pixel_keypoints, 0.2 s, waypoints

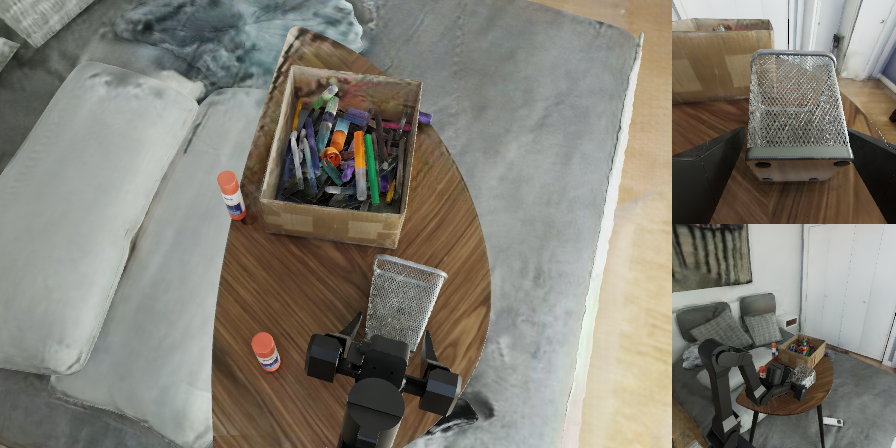R 73 139 774, 26 -64 72, 96 25 -12, 86. Camera 811, 0 -43 -90

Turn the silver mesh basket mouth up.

R543742467518641500596673499
